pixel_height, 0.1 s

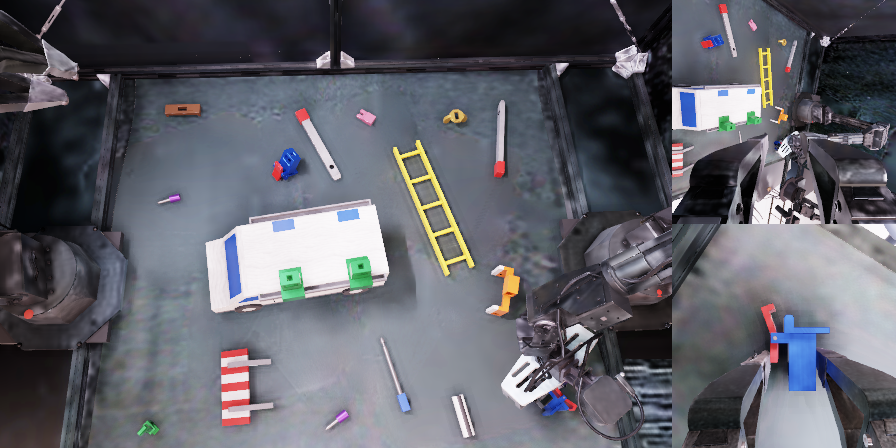R 339 802 8, 34 82 -47, -81 0 -59, 30. L -230 347 250, 70 66 29, 63 -75 18, 27. Camera 822, 1 94 34, 100 -1 0

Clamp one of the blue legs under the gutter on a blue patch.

R548393020500500500470 L058081475500500500499
